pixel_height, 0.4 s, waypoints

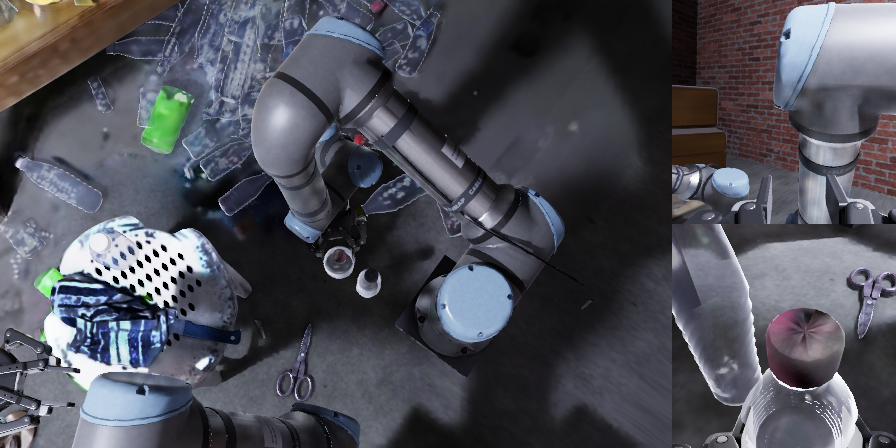R 6 1778 292, 12 64 -76, -99 0 -15, 63. L -345 1055 9, 99 -8 -8, -8 -5 -100, 40. Camera 1844, 0 98 21, 100 0 0

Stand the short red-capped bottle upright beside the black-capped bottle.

R339261060500500500459 L067387789500500500501
